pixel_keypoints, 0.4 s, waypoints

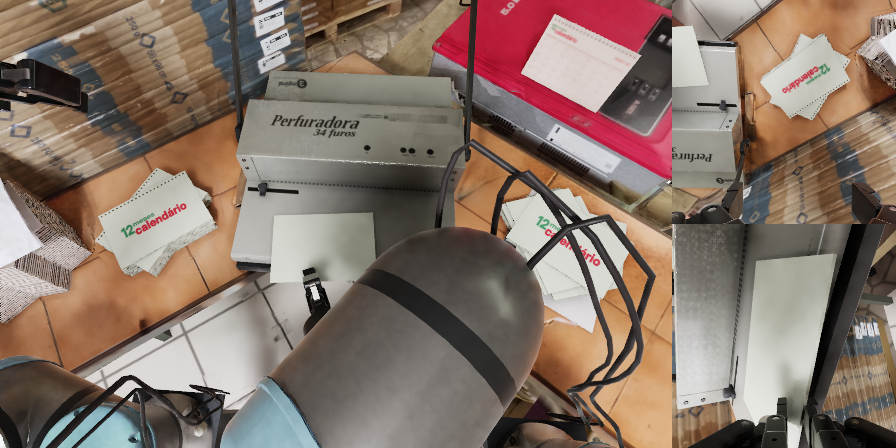R -46 100 731, -25 -53 81, 20 79 58, 17. L -337 -141 463, 4 -4 100, -100 -3 4, 87. Camera 768, -4 -42 -91

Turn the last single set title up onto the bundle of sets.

R486636437470556452472568440 L123265500167319500260322500
